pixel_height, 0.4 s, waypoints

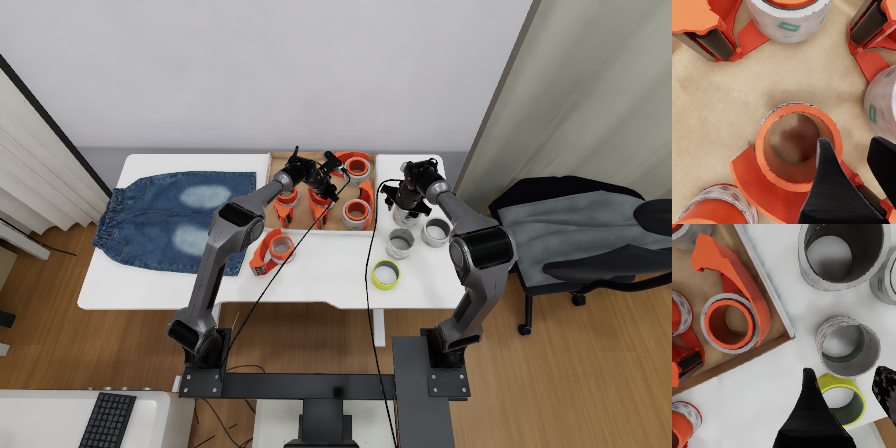R 191 865 516, -4 99 14, 87 11 -48, 46. L -14 960 644, 31 91 26, 65 -1 -76, 29. Camera 1061, 1 88 48, 100 -1 0

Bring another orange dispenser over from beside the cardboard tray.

R400210196500500500499 L330198056502500498501
